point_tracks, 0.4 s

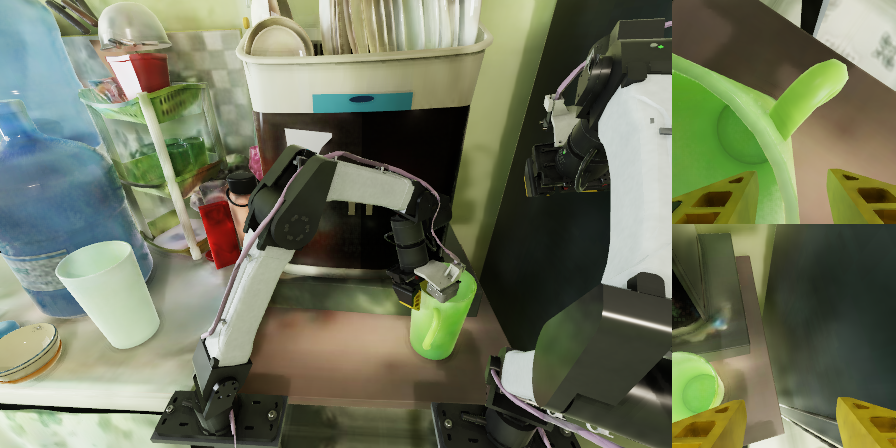R 350 -59 475, 34 27 90, 94 -6 -34, 47. L 181 161 638, 26 93 26, -84 35 -41, 35. Camera 559, -3 -86 -52
0: (592.5, 148.2, 0.367)
1: (535.5, 188.6, 0.486)
2: (586.6, 184.1, 0.464)
10: (411.4, 248.8, 0.607)
11: (412.8, 307.0, 0.627)
12: (431.7, 295.2, 0.649)

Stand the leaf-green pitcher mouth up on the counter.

0: (592.6, 148.3, 0.367)
1: (535.3, 188.8, 0.486)
2: (586.9, 184.2, 0.463)
10: (411.2, 248.5, 0.607)
11: (418.6, 303.0, 0.633)
12: (425.5, 298.7, 0.641)
